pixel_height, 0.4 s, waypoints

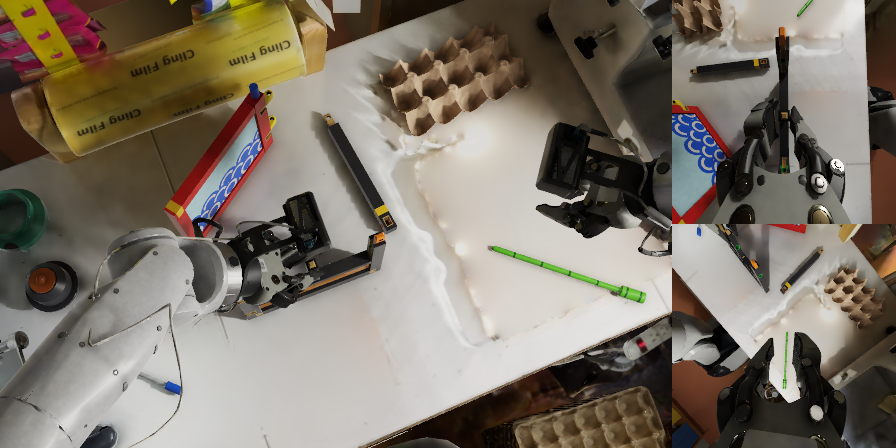R 247 808 289, -61 77 19, 30 0 95, 26. L -33 924 236, 65 72 26, 36 1 -93, 14. Camera 1063, 0 95 30, 100 0 0

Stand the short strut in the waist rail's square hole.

R547198255500500500502 L311267133500500500486
